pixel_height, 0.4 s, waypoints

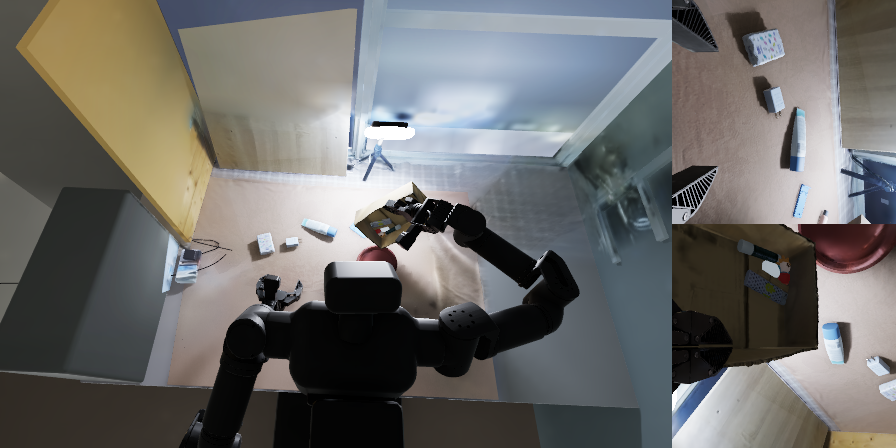R 193 1097 635, -46 70 54, -67 -68 30, 4. L -168 1264 429, 15 57 81, 98 1 -18, 108. Camera 1366, 1 89 45, 100 -1 0

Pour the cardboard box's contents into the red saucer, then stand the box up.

R384205261503491500496
